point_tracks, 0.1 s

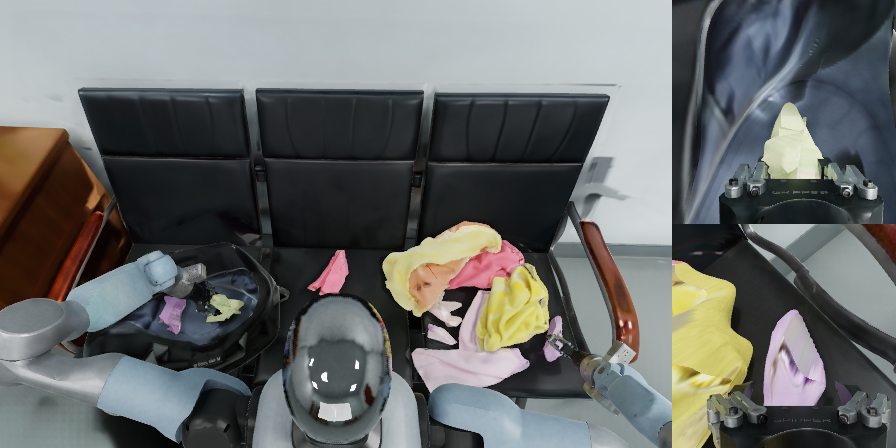R 662 362 1167, 9 1 100, 77 64 -8, 89. L -358 261 1232, 32 48 81, 20 81 -56, 44. Camera 1231, -1 -57 -82
0: (580.2, 359.5, 1.048)
1: (544.1, 333.9, 1.171)
2: (573.8, 358.2, 1.163)
10: (198.4, 294.5, 1.134)
11: (222.2, 316.8, 1.214)
12: (221.3, 298.1, 1.250)

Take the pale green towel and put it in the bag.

0: (575.7, 356.9, 1.071)
1: (541.3, 332.3, 1.195)
2: (569.7, 355.6, 1.187)
10: (206.2, 297.8, 1.152)
11: (226.3, 315.0, 1.243)
12: (226.1, 307.9, 1.257)
